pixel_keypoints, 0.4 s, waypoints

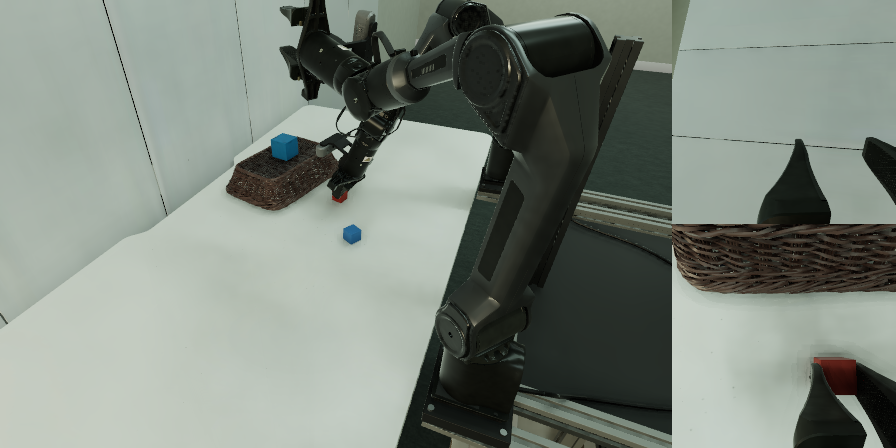R 12 -86 1060, -35 58 73, 58 -48 66, 28. L -76 -314 681, -56 -62 55, -10 71 70, 56. Camera 588, 0 -81 -59

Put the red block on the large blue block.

R522390490502443501507438483 L494257499453250501454173496
